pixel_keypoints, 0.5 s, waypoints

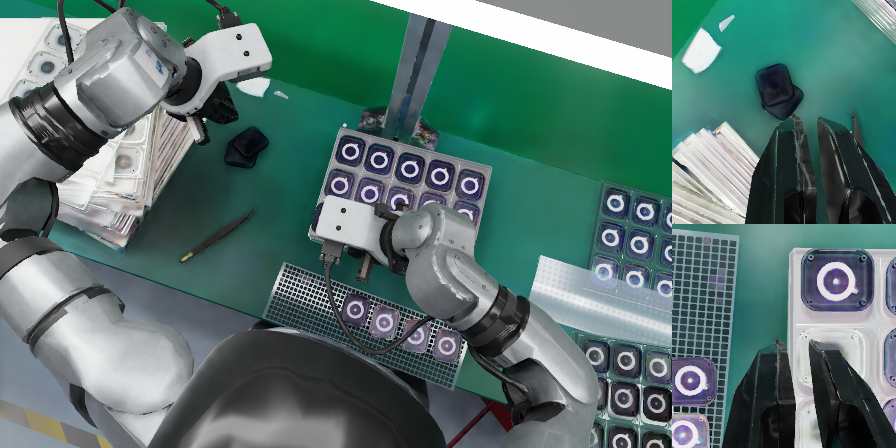R 22 25 660, -45 7 89, 26 -94 21, 11. L -124 -131 599, 29 9 95, 41 89 -20, 8. Camera 720, 0 -22 -98

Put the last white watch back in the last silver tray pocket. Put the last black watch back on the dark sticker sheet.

R559459503505486504511458502 L197199427289257448273241444
